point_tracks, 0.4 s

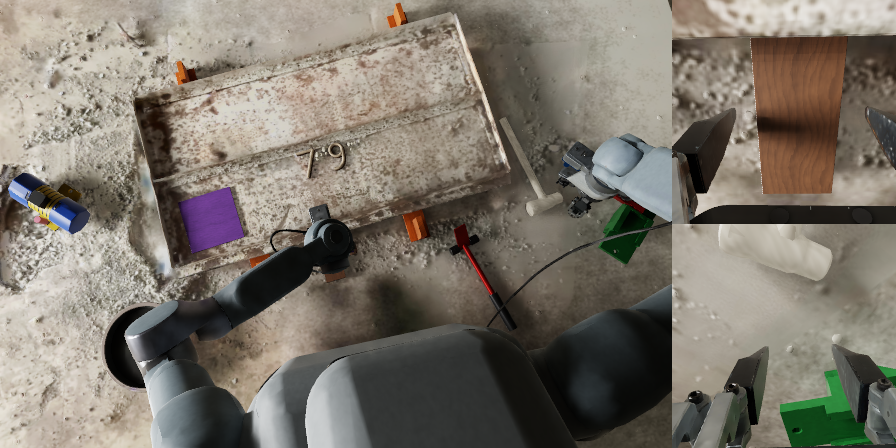R 585 -38 1253, 18 27 95, 68 -73 8, 45. L -14 83 1317, 0 16 99, 96 -28 4, 84. Camera 1331, 0 -16 -99
0: (592.9, 192.0, 1.139)
1: (569.7, 218.0, 1.250)
2: (587.2, 198.5, 1.255)
10: (330.0, 251.8, 1.199)
11: (350.3, 251.1, 1.320)
12: (310.7, 262.5, 1.315)

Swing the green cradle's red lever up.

0: (609.1, 170.1, 1.140)
1: (592.8, 202.7, 1.244)
2: (608.2, 181.8, 1.250)
10: (329.9, 251.8, 1.199)
11: (350.4, 251.0, 1.320)
12: (310.6, 262.6, 1.315)
